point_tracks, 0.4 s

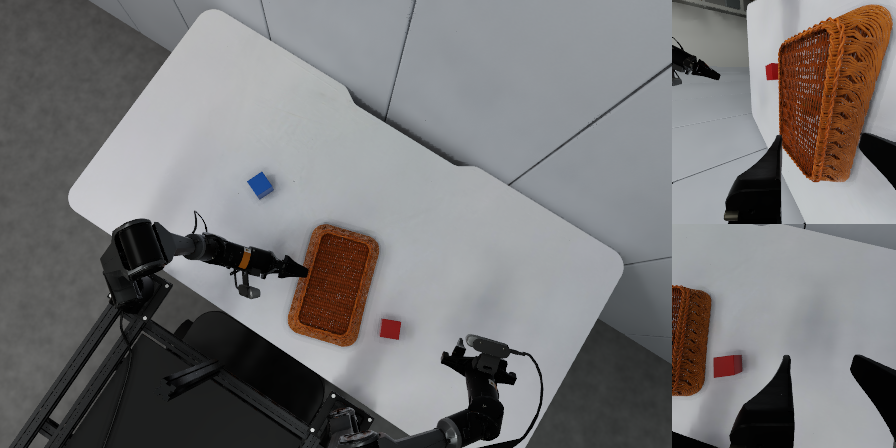R 313 280 1207, 15 -36 92, 96 28 -5, 65. L -101 117 1333, 86 28 42, -44 1 90, 91. Camera 1432, 0 -16 -99
0: (480.6, 382.7, 1.097)
1: (457.3, 343.1, 1.209)
2: (494.1, 354.3, 1.205)
10: (250.4, 258.8, 1.282)
11: (287.2, 269.8, 1.382)
12: (304.0, 272.9, 1.283)

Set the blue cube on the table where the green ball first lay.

0: (480.5, 382.7, 1.097)
1: (457.2, 343.1, 1.209)
2: (494.2, 354.3, 1.205)
10: (242.9, 244.3, 1.257)
11: (279.5, 252.3, 1.358)
12: (296.9, 249.5, 1.285)
